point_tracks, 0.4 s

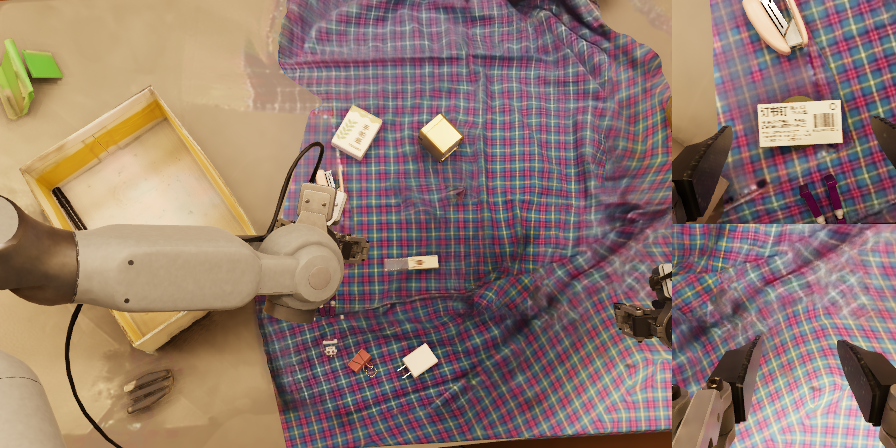R 401 110 1090, -3 -8 100, 100 -9 3, 52. L -18 17 1199, 7 -8 99, 97 23 -5, 86. Camera 1238, 0 -23 -97
0: (676.8, 325.0, 0.970)
1: (610.0, 309.2, 1.089)
2: (663.0, 304.2, 1.091)
10: (316.7, 244.0, 1.079)
11: (359.1, 244.0, 1.196)
12: (289.2, 227.5, 1.201)

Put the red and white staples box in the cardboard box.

0: (676.8, 325.0, 0.970)
1: (610.0, 309.2, 1.089)
2: (662.9, 304.3, 1.091)
10: (318.0, 245.9, 1.087)
11: (360.0, 245.4, 1.203)
12: (290.9, 229.2, 1.209)
